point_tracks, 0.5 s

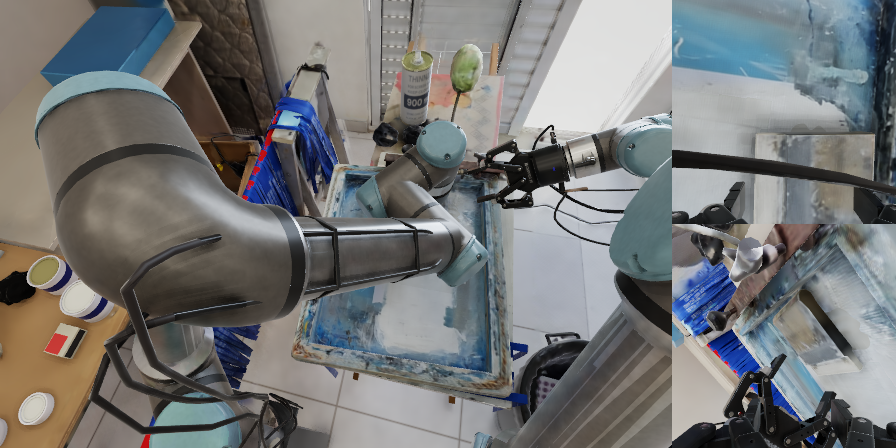R 304 -83 772, -82 22 53, 37 91 20, 61. L 214 -35 848, 16 30 94, 7 -96 29, 87. Camera 775, -13 -53 -84
0: (538.3, 168.7, 0.709)
1: (470.7, 167.9, 0.764)
2: (481.7, 202.8, 0.780)
10: (430.7, 189.9, 0.735)
11: (426.0, 188.4, 0.863)
12: (426.1, 231.1, 0.832)

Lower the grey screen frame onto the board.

0: (538.3, 168.6, 0.709)
1: (470.6, 167.6, 0.764)
2: (481.7, 202.7, 0.780)
10: (433.6, 190.3, 0.738)
11: (429.3, 188.4, 0.866)
12: (427.8, 231.0, 0.836)
